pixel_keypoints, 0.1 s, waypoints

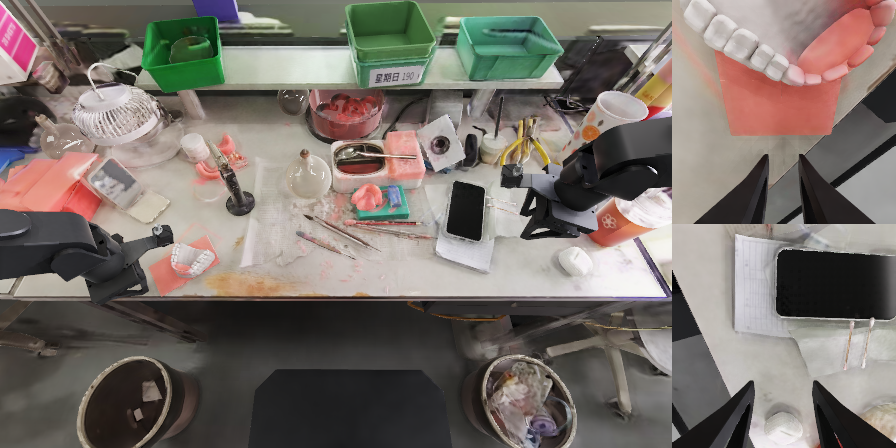R 327 -1 508, -14 46 88, 27 -83 48, 45. L -356 109 543, 1 51 86, 59 69 -42, 22. Base. Camera 538, -2 -51 -86

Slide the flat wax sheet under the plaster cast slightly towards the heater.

R753437499691524496690473501 L266541520314594518308571513 B500500500
